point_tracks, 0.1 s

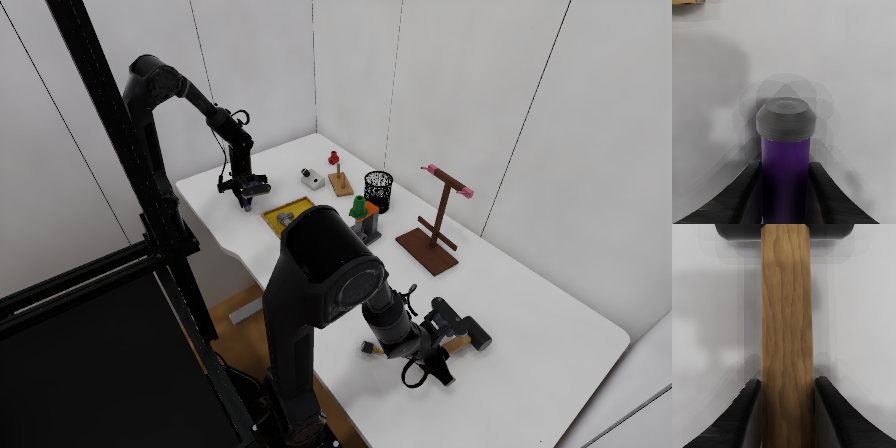R 200 260 709, 52 43 74, 47 58 -67, 22. L -280 -67 1093, -9 74 67, -88 25 -40, 17. Camera 696, 0 -75 -67
0: (415.0, 343.3, 0.620)
1: (429.5, 345.7, 0.723)
2: (443.2, 363.1, 0.695)
10: (241.6, 169.7, 1.013)
11: (239.0, 203.8, 1.086)
12: (250.7, 201.0, 1.101)

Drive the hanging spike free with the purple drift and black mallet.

0: (414.5, 345.4, 0.626)
1: (432.6, 351.2, 0.722)
2: (439.0, 359.5, 0.709)
10: (241.7, 169.7, 1.013)
11: (241.7, 203.1, 1.089)
12: (248.1, 201.6, 1.098)
